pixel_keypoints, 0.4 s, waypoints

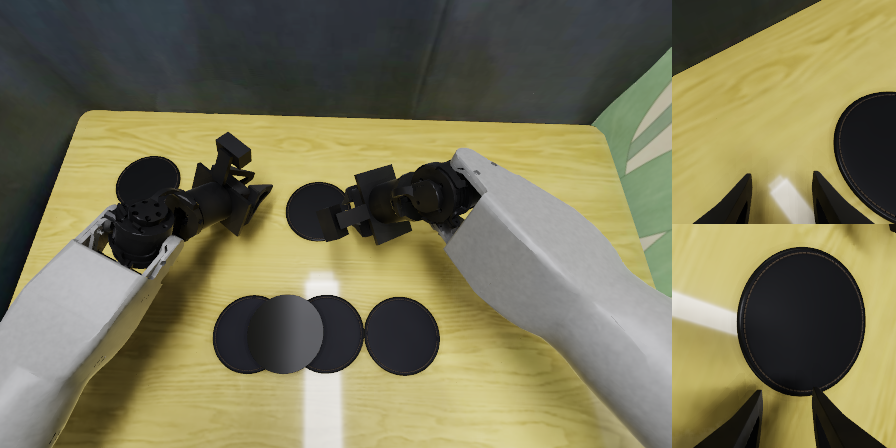R 27 -20 566, -48 10 87, -31 -95 -6, 31. L -131 -68 580, 48 -37 79, 77 61 -18, 38. Camera 547, 0 -40 -92

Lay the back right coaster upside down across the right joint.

R541445461523502478497467476 L382467541447452532422419534
